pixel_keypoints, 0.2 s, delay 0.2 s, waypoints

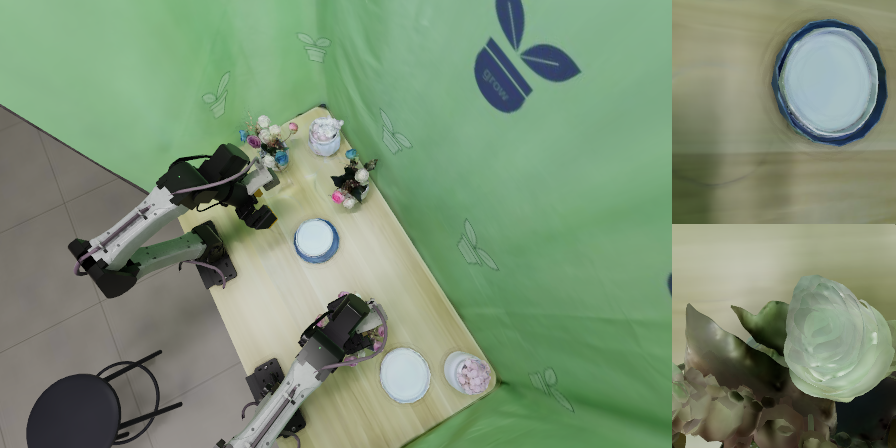R 51 245 870, 36 3 93, 46 86 -21, 77. L -185 -49 885, 53 22 82, 51 69 -51, 93. Camera 1035, 0 -24 -97

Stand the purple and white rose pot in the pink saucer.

R503659524512625519524662524 L394452499440496498421450502
